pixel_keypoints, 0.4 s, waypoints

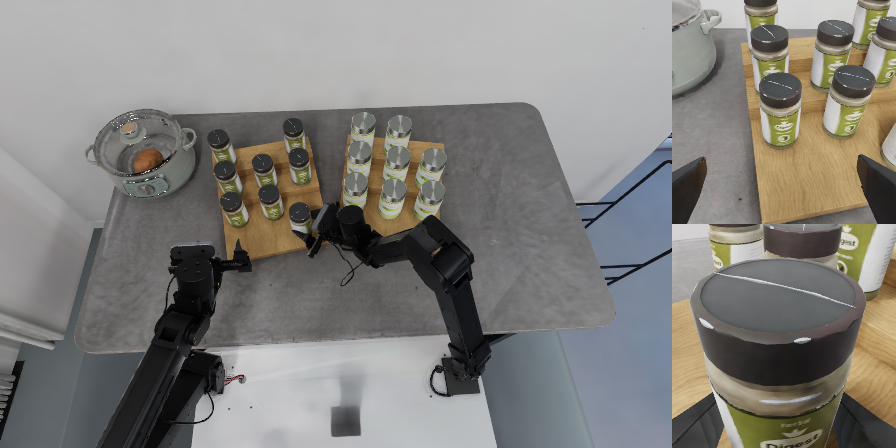R -95 -2 1038, -86 -21 47, 43 -80 42, 57. L -268 48 862, -4 -59 81, 100 -5 2, 88. Camera 976, 0 -46 -89

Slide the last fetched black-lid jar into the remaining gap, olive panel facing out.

R490526494462493526473484504 L371587501409530501358533501
